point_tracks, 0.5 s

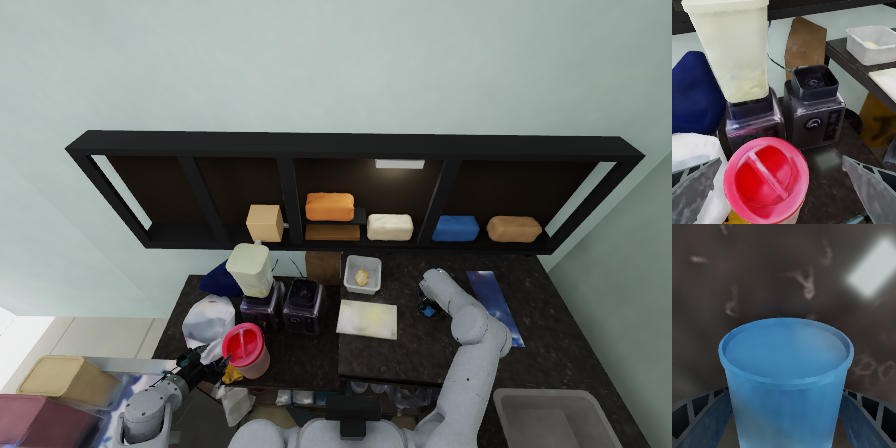R 417 357 1199, 21 55 81, -57 -60 56, 59. L -379 414 885, 28 -18 94, 93 28 -22, 83. Camera 2000, 0 -68 -73
0: (433.8, 296.5, 1.102)
1: (438.8, 312.9, 1.177)
2: (424.8, 299.0, 1.221)
10: (189.0, 379.4, 0.771)
11: (231.8, 358.9, 0.873)
12: (205.1, 346.5, 0.896)

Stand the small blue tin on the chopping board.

0: (435.5, 292.5, 1.060)
1: (433.8, 305.1, 1.151)
2: (427.9, 297.4, 1.171)
